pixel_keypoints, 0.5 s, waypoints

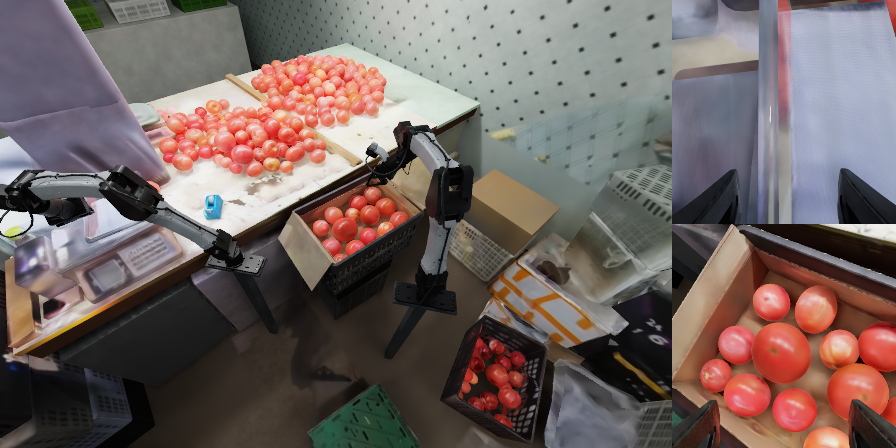R 133 -164 994, -64 43 64, 39 -54 75, 67. L -854 -34 909, -27 11 96, 85 -44 29, 50. Camera 891, 0 -62 -78

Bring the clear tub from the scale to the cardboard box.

R561406500532440504539428496 L233491542266494535246505539
